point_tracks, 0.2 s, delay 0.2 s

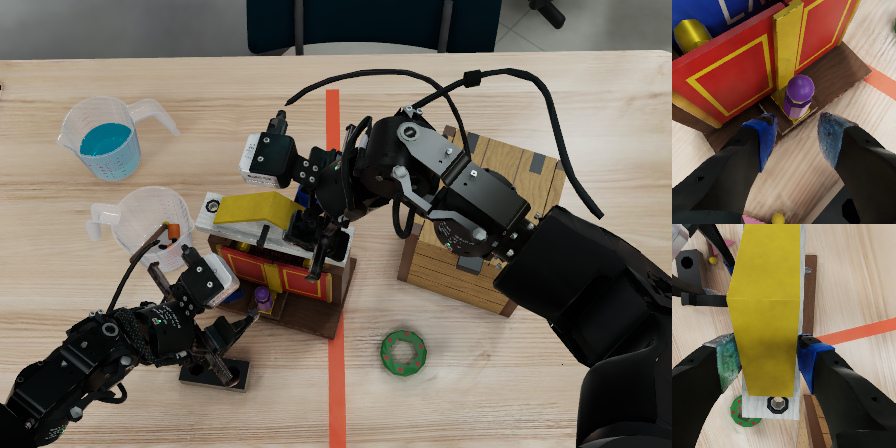R -42 -1 745, -48 27 83, 23 -88 42, 32. L -106 95 837, 63 -15 76, 59 72 -35, 26. Camera 865, 0 -43 -90
0: (353.1, 186.6, 0.645)
1: (289.3, 245.0, 0.734)
2: (301.9, 201.3, 0.756)
10: (163.4, 331.4, 0.745)
11: (257.4, 319.8, 0.829)
12: (235.7, 289.7, 0.845)

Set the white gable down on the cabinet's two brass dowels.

0: (353.6, 187.9, 0.650)
1: (294.5, 231.4, 0.747)
2: (299.5, 214.8, 0.755)
10: (163.3, 331.3, 0.745)
11: (257.3, 319.6, 0.829)
12: (235.8, 289.8, 0.845)
